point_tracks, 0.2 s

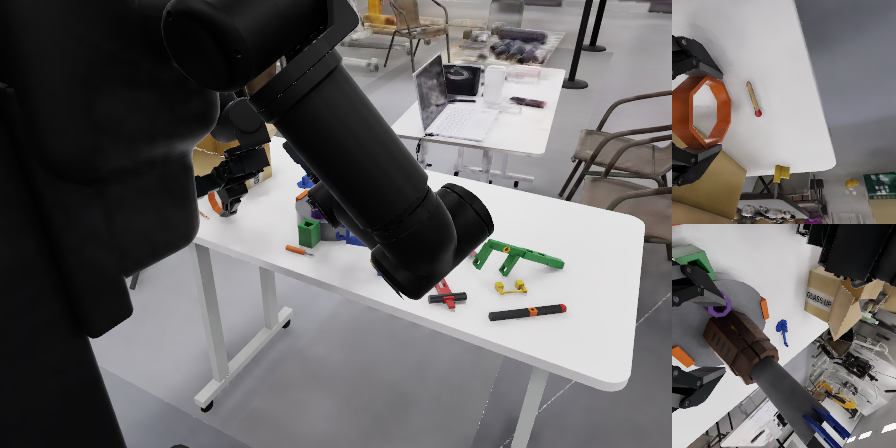R -13 -74 1087, -5 -8 100, 79 -61 -1, 68. L -293 -61 1242, -46 33 82, -47 -88 9, 71. Camera 631, -1 -85 -52
0: (332.1, 190.3, 0.968)
1: (313.8, 202.1, 1.088)
2: (345.8, 177.2, 1.087)
10: (231.6, 179.8, 1.143)
11: (209.1, 183.3, 1.246)
12: (225.9, 215.5, 1.238)

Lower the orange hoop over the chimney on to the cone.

0: (332.1, 190.3, 0.968)
1: (313.7, 202.2, 1.088)
2: (345.8, 177.1, 1.087)
10: (230.9, 177.2, 1.139)
11: (212.2, 188.7, 1.240)
12: (221.3, 206.1, 1.235)
